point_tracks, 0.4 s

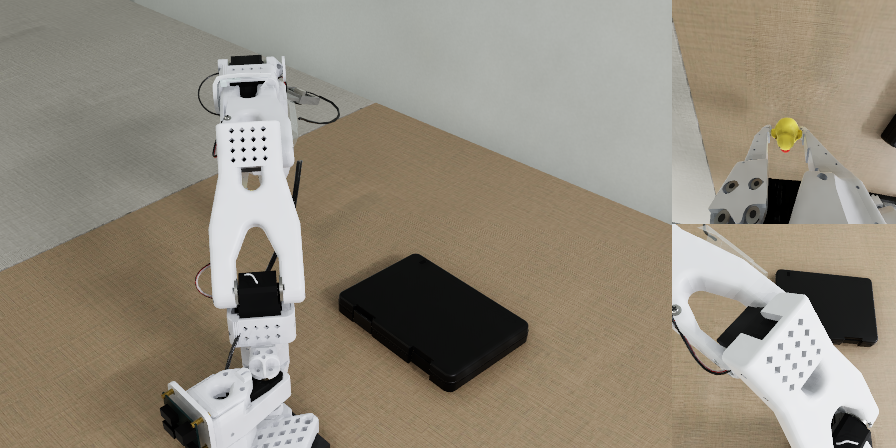R -85 -23 864, 1 80 59, 76 38 -53, 30. Camera 514, 0 -83 -56
0: (246.6, 101.5, 0.793)
1: (239.3, 194.3, 0.877)
2: (272.3, 211.3, 0.851)

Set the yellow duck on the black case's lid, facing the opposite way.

0: (253.2, 101.6, 0.787)
1: (252.7, 197.8, 0.868)
2: (270.9, 212.7, 0.844)
